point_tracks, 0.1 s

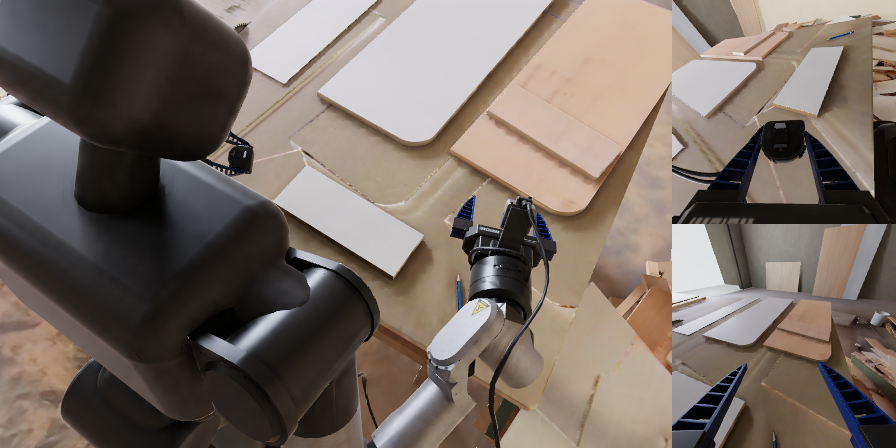R 293 -23 857, 28 -65 71, 96 24 -16, 102. L -217 -147 1107, 89 25 39, -12 94 -33, 60. Camera 959, -1 -51 -86
0: (500.3, 258.8, 0.772)
1: (468.4, 202.6, 0.866)
2: (538.9, 219.2, 0.847)
10: (186.8, 142.4, 1.060)
11: (236.7, 175.1, 1.094)
12: (243.3, 143.5, 1.120)

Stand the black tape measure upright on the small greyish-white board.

10: (199.7, 144.7, 1.059)
11: (249.3, 173.0, 1.095)
12: (254.9, 156.7, 1.100)
